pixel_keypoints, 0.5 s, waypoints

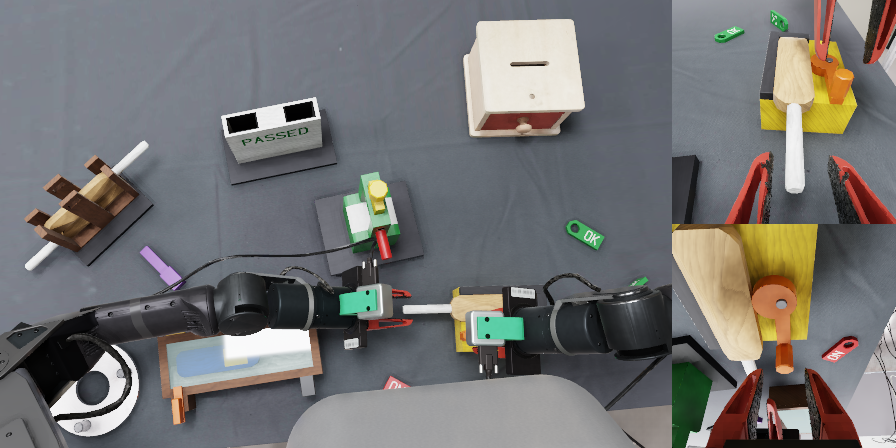R 204 152 807, -50 19 85, -2 97 -23, 34. L 93 120 833, 91 8 40, 3 97 -26, 30. Camera 921, 0 -22 -98

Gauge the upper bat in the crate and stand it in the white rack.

R721658486648635487650691489 L485619497563647500561598499
